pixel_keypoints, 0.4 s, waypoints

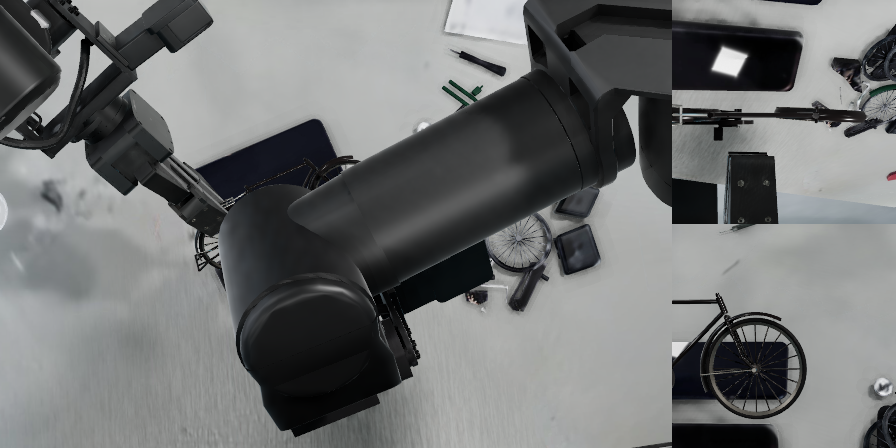R -41 -5 731, -21 -47 85, 31 80 52, 12. L -115 -12 751, 60 59 54, 27 48 -83, 16. Camera 878, 0 -15 -99

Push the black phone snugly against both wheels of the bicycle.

R491645538463539549475576540 L274350500375489509372473492
